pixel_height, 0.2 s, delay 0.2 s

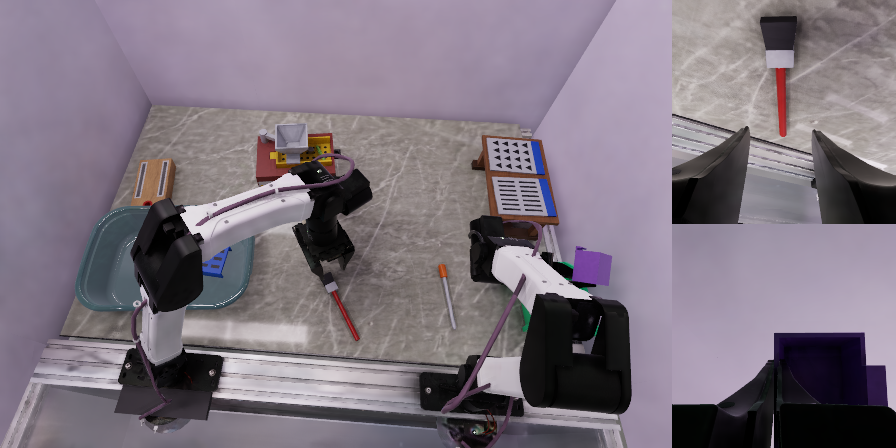R 463 664 258, 98 17 -7, 14 -44 89, 3. L -7 743 319, 0 100 0, 90 -1 43, 42. Camera 849, 1 87 50, 100 -1 0

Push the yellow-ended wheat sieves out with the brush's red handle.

R585282185500500500497 L333275052502500498501
